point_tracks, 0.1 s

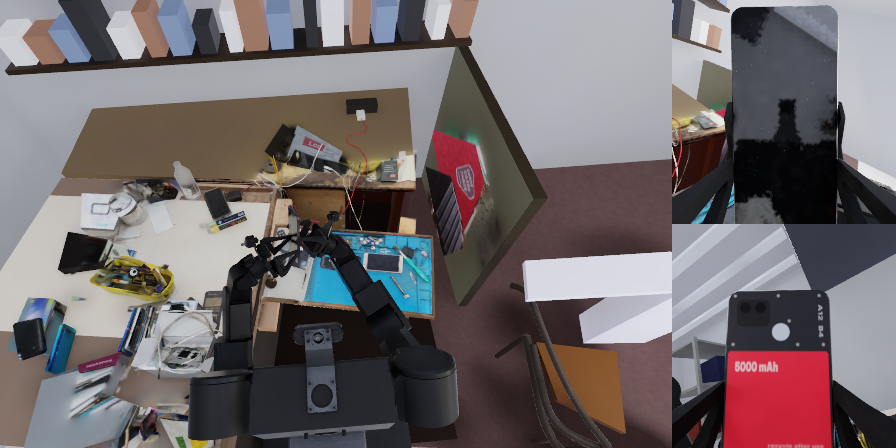R -117 27 1032, -74 -27 -62, -44 -50 74, 76. L -132 64 1049, 84 -52 15, 44 50 -74, 75. Camera 1218, -2 -56 -83
0: (326.7, 243.1, 1.107)
1: (301.7, 242.2, 0.997)
2: (289.8, 225.0, 1.068)
10: (255.8, 267.7, 1.031)
11: (297.1, 254.9, 1.013)
12: (285.8, 237.2, 1.084)

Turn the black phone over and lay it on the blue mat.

0: (326.8, 243.1, 1.107)
1: (300.9, 240.9, 1.002)
2: (290.7, 226.2, 1.063)
10: (255.9, 267.7, 1.031)
11: (296.6, 253.9, 1.017)
12: (286.5, 238.1, 1.080)
